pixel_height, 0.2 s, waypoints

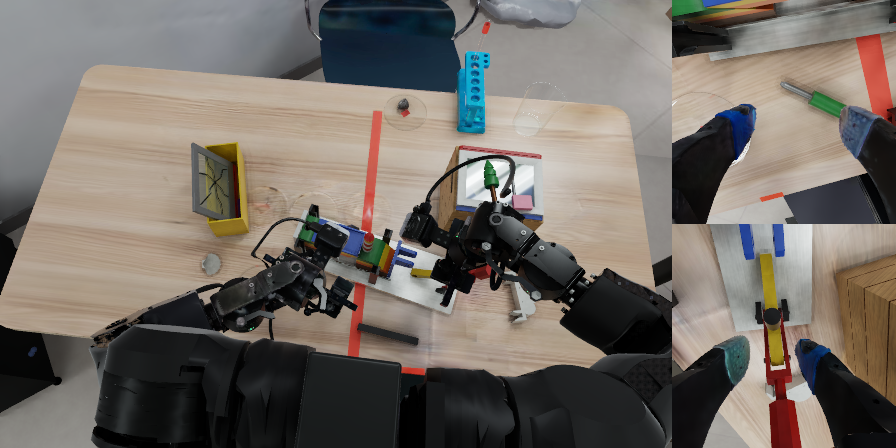R 180 744 239, -6 99 10, 42 -7 91, 31. L -35 801 221, 10 97 23, 87 3 -50, 58. Camera 863, 0 92 39, 100 0 0

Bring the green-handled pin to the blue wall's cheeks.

R448264119499500500501 L323288056496484499501
